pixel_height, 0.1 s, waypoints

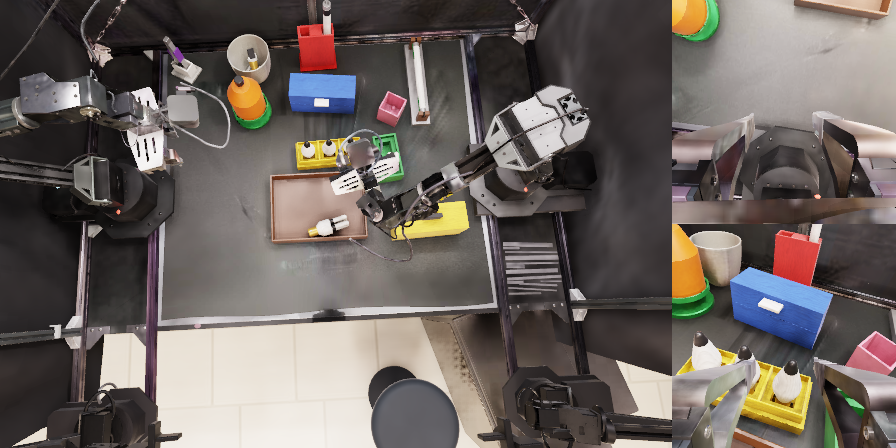R 34 885 351, -28 44 85, 93 -11 36, 44. L -321 767 302, 15 99 3, 21 0 -98, 47. Camera 1020, 0 98 19, 100 0 0

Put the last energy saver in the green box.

R351164135487466483499 L176148254500500500499
